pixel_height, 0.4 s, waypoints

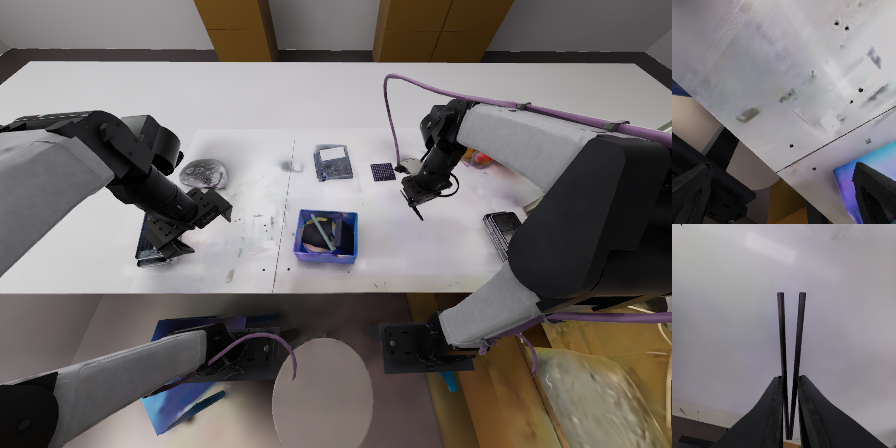R 222 448 289, 0 100 -3, 92 1 39, 9. L -274 398 172, -1 100 -1, 62 1 78, 89. Camera 550, 2 90 44, 100 -2 0

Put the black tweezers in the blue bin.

R360214117502500500491 L209233152500500500501
